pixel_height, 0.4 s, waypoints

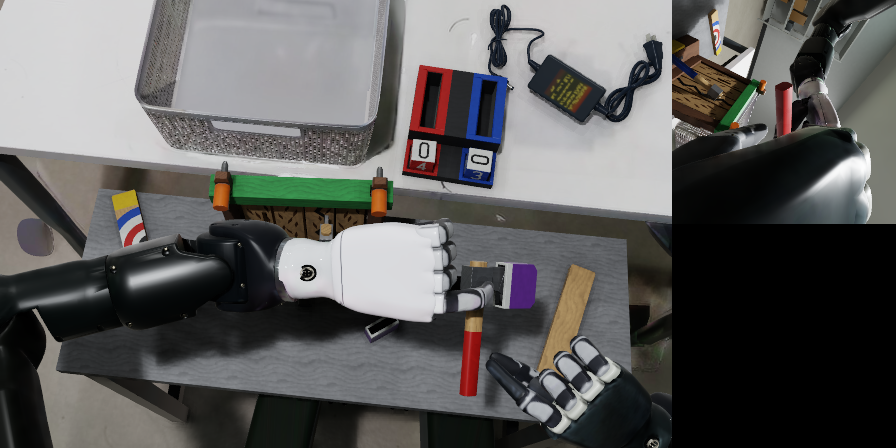R 141 660 122, -91 11 39, -26 -90 -35, 30, tips -29 85 167, -31 137 177, -32 98 117, -51 101 113, -69 103 108. L 130 641 187, 85 48 21, 52 -77 -38, 14, tips -12 102 167, -14 138 177, 0 104 118, 20 108 119, 38 109 119. Camera 875, 0 93 36, 100 0 0

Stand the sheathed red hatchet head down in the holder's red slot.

R467351213499501500507t500501500i500499500 L481285234500500500486t500500500
